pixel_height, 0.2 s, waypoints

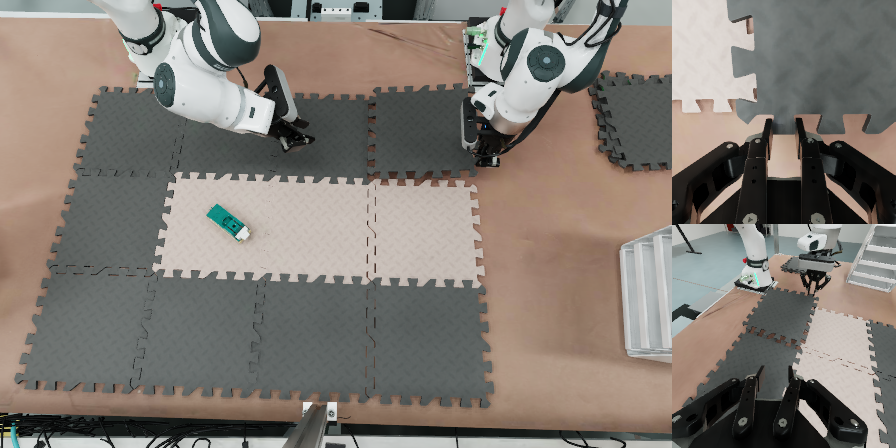R -78 827 511, 62 76 20, 31 0 -95, 42. L 370 950 505, -1 100 -3, 5 3 100, 25. Camera 1041, -1 95 32, 100 1 0

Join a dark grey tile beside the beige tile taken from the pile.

R306132214500500500501 L479162080500500497475
